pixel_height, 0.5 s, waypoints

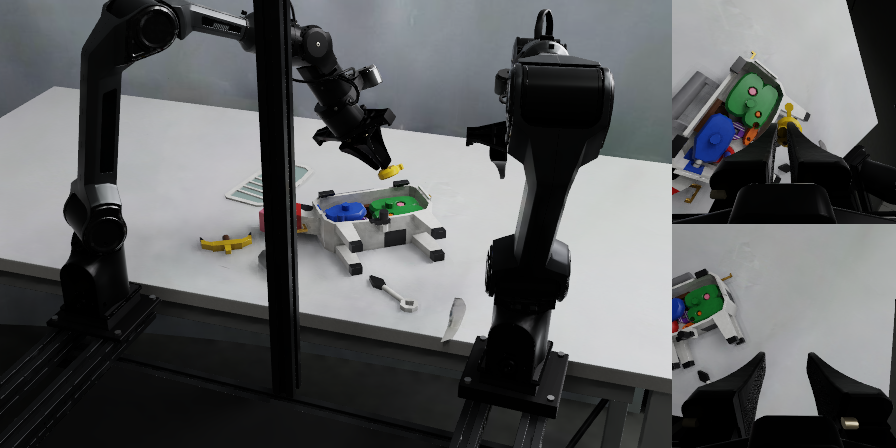R 266 557 1161, 7 88 47, 99 0 -15, 44. L 66 590 1269, 60 80 5, 66 -46 -59, 10. Camera 740, 0 49 87, 100 0 0

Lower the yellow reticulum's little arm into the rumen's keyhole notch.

R521169183500500500499 L368180113532542525490
